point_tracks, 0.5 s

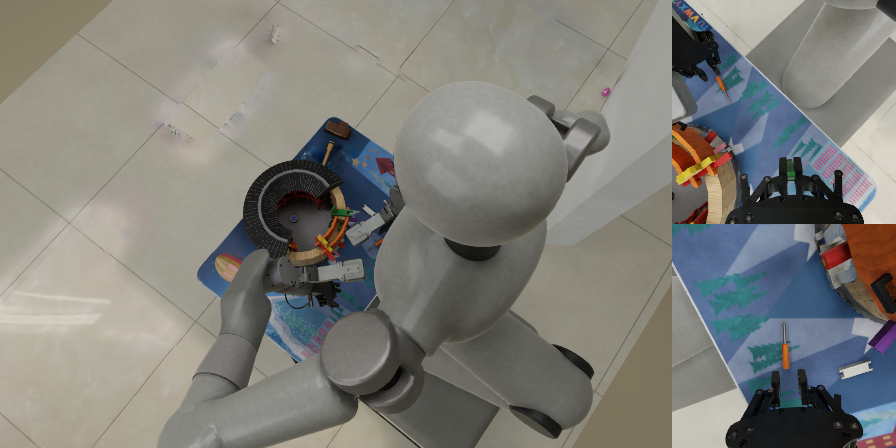R 130 26 1439, -15 39 91, -56 -79 25, 19. L -3 149 1280, 50 18 85, 16 94 -30, 7. Camera 1431, 0 -30 -95
0: (397.3, 215.5, 1.330)
1: (390.2, 240.1, 1.434)
2: (381.4, 228.2, 1.444)
10: (307.0, 283.5, 1.178)
11: (335.8, 293.9, 1.276)
12: (334.0, 282.8, 1.284)

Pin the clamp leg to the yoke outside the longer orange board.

0: (395.3, 219.7, 1.353)
1: (388.5, 243.6, 1.457)
2: (379.8, 231.9, 1.467)
10: (306.9, 283.7, 1.178)
11: (335.6, 292.6, 1.277)
12: (334.2, 284.2, 1.283)
